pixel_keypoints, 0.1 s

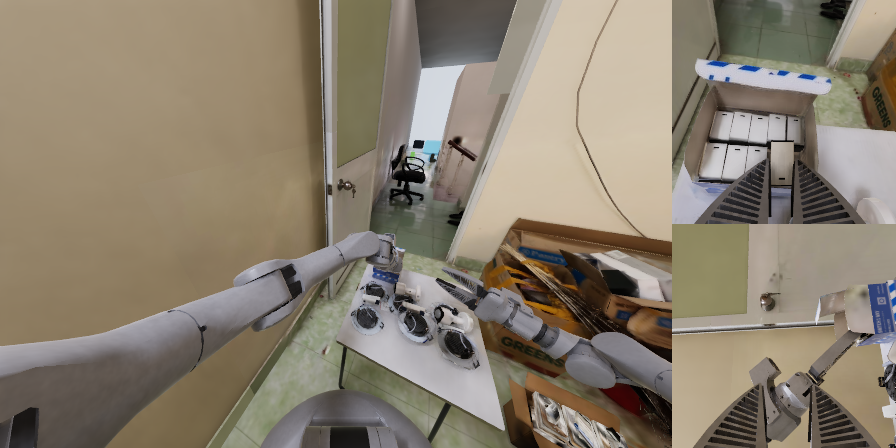R 365 177 637, -70 -44 56, -13 85 51, 43. L 251 191 833, 38 35 86, 90 8 -43, 20. Base. Camera 687, -1 -86 -50

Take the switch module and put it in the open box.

R647613500612566496602588504 L553554491559562497553561490 B500500500
